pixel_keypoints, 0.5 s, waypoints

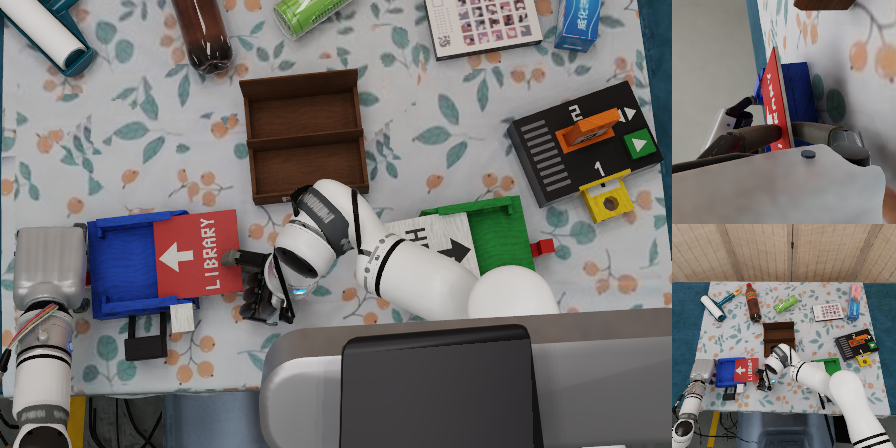R -143 47 1057, -87 -34 35, 24 32 91, 4, tips -9 88 124, -7 118 130, -14 92 79, -32 91 75, -51 96 71. L -333 62 1075, 0 19 98, -11 -98 19, 68, tips -4 54 136, -3 141 145, 8 87 85, 26 89 81, 44 95 78. Camera 1102, 0 -19 -98

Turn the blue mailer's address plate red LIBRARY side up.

R459607500375554501381560497t500500500i500500500 L216550500245517501249625499t500500500i500500500r500500500
